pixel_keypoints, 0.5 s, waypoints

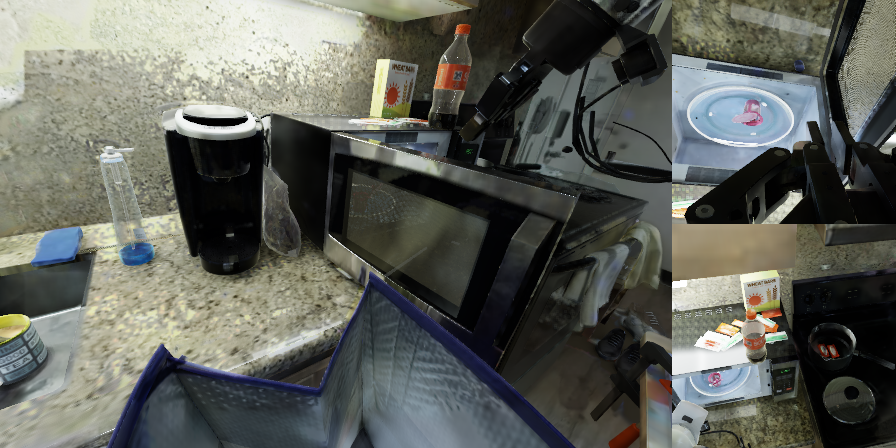R 206 -140 429, -44 56 70, -70 27 -66, 14. Camera 365, 7 -90 -43

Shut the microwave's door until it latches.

R612370863566425793556427797
